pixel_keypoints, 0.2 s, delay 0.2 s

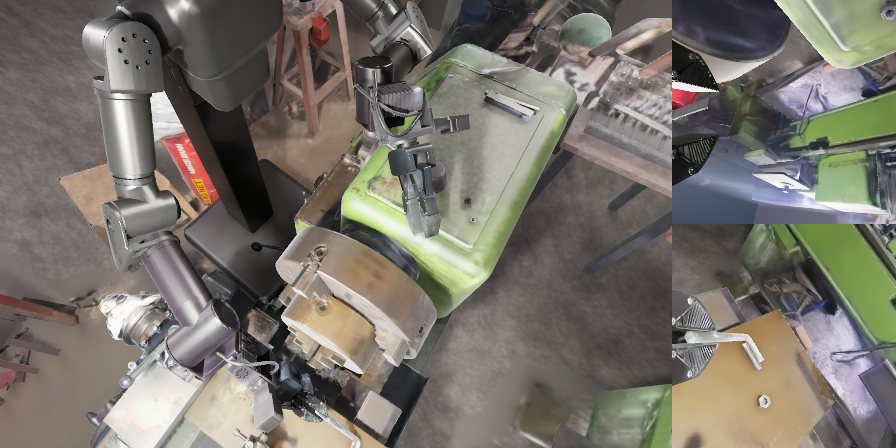R -34 421 911, 60 66 45, -77 62 11, 10. L 169 12 775, 22 97 12, 28 5 -96, 39. Camera 833, 0 -44 -90

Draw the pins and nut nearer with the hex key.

R428719495465752507458759505 L576417500597511496580508503
